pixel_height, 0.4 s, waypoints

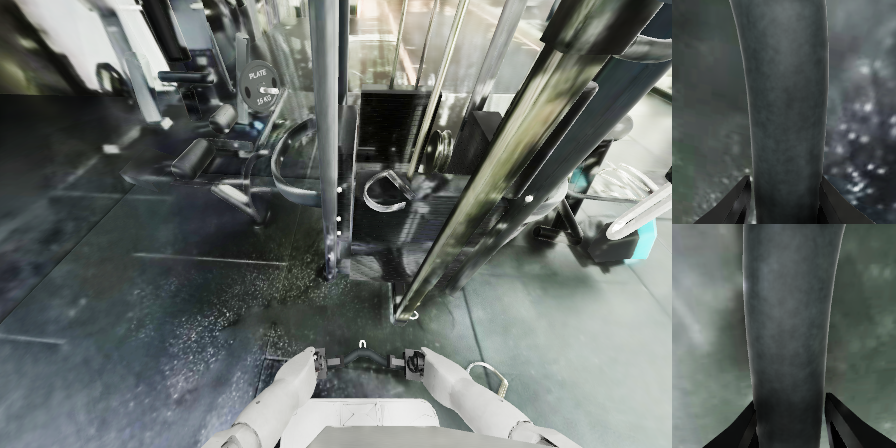R 284 1124 141, -3 100 8, 13 -8 99, 37. L -82 1121 147, 8 99 9, 9 8 -99, 37. Base. Camera 1213, -1 78 63, 100 2 0

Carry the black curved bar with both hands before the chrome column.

R408366089500500500463 L321364092500500500463 B485487484
